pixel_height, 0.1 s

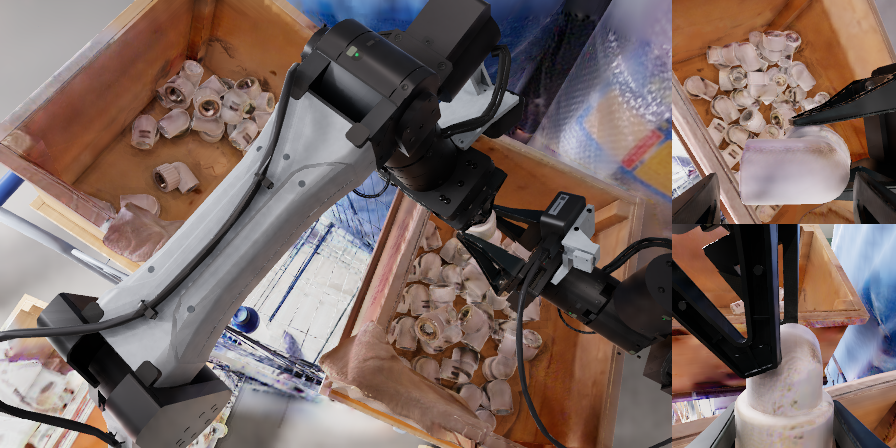R 166 483 219, -77 8 64, 64 -2 77, 42. L 133 448 237, 52 85 6, 61 -33 -72, 67. Camera 704, 1 91 42, 100 -1 0

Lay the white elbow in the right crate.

R482228221497501499489 L411184268509498512501
